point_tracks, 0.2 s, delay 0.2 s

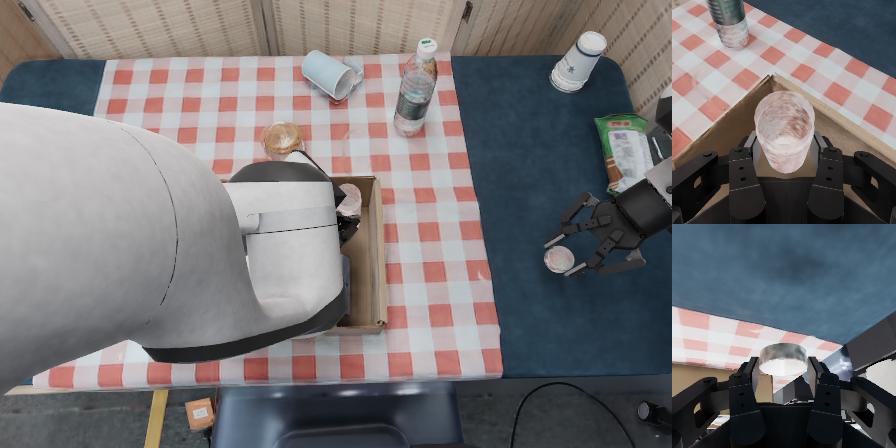R 371 51 697, -63 57 53, 41 82 -39, 43. L 9 -23 714, 52 -8 85, 64 70 -33, 44. Camera 765, 1 -40 -92
0: (639.1, 212.6, 0.634)
1: (552.9, 239.5, 0.709)
2: (577.0, 272.5, 0.685)
10: (298.6, 214.3, 0.612)
11: (354.0, 223.4, 0.704)
12: (329.2, 197.0, 0.724)

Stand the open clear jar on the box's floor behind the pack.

0: (625.3, 232.3, 0.681)
1: (551.8, 264.3, 0.748)
2: (559.7, 275.7, 0.739)
10: (301.2, 218.0, 0.647)
11: (353.1, 225.4, 0.740)
12: (329.5, 200.1, 0.759)
